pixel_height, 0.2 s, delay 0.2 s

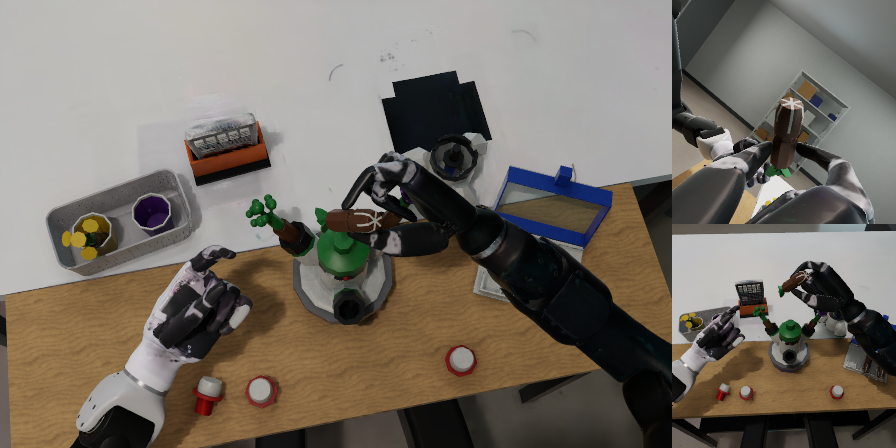R 14 672 254, -89 -20 -41, -21 -63 75, 20, tips 1 95 167, 0 137 178, -12 94 122, -29 102 125, -46 105 121. L -115 739 222, 62 -78 7, 16 21 96, 29, tips -2 105 158, -3 159 162, 11 110 106, 31 106 108, 49 108 108. Camera 1005, 0 94 35, 100 0 0

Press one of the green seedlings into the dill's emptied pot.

R347194349485500522480i500500500 L270230289498512487504t500500500i500499500r500500500
